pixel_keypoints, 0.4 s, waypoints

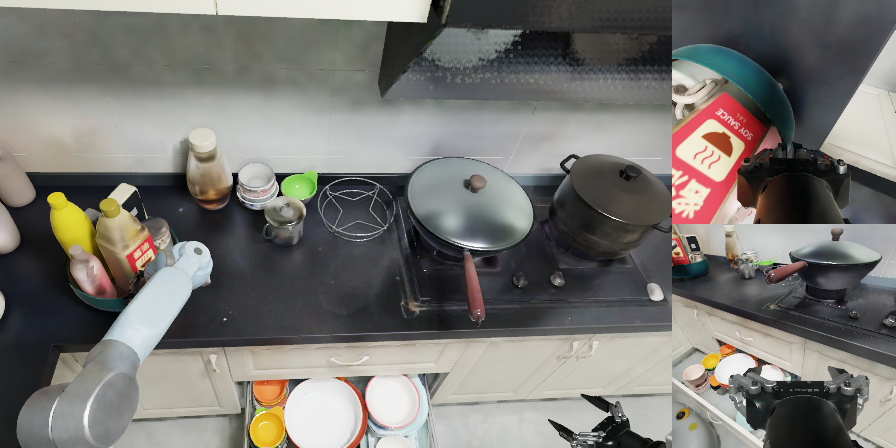R 488 391 976, -46 -17 87, 85 -36 38, 104. L -506 185 1095, -71 35 61, 17 93 -33, 9. Camera 1070, 7 -64 -76

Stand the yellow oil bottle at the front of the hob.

L283587384281614420275585415
